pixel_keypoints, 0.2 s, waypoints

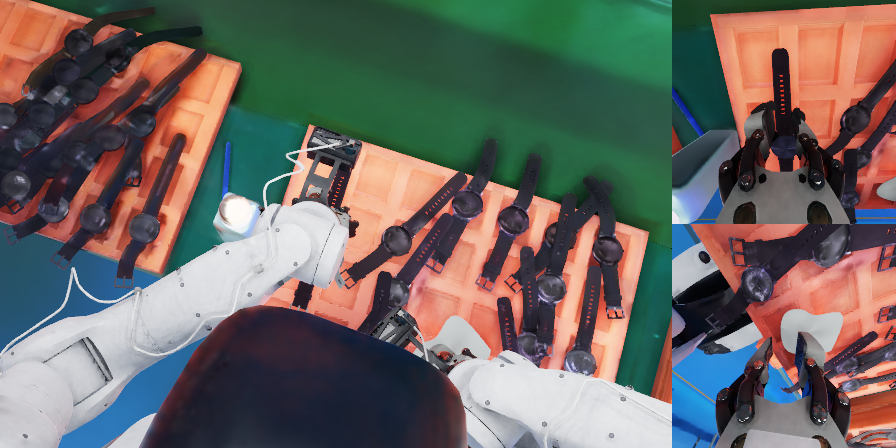R 128 203 1125, -20 4 98, 70 -70 17, 31. L -7 -20 1212, 15 -19 97, 94 33 -8, 19. Camera 1218, 0 -22 -97

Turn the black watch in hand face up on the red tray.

R633739495581739492610697495 L481498489504480490491473489
